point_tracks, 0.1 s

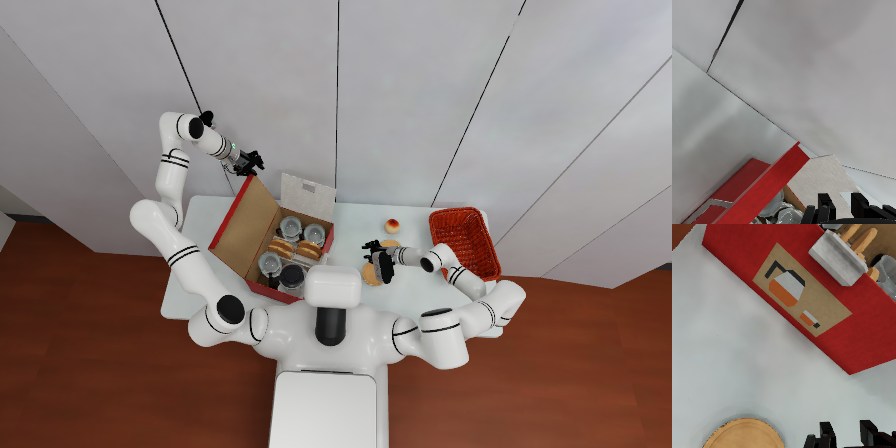R 108 99 1364, -52 0 85, -19 -98 -12, 28. L -239 -166 1167, 31 16 94, 78 -60 -16, 22. Camera 1355, 1 -46 -89
0: (388.4, 254.2, 1.262)
1: (367.8, 258.5, 1.366)
2: (365.4, 245.5, 1.361)
10: (234.8, 156.3, 1.055)
11: (262.1, 164.8, 1.164)
12: (251.6, 173.5, 1.171)

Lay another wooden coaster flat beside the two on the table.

0: (380.5, 248.6, 1.253)
1: (361.1, 255.1, 1.358)
2: (358.9, 241.6, 1.356)
10: (234.8, 156.4, 1.055)
11: (262.1, 164.8, 1.164)
12: (251.6, 173.5, 1.171)
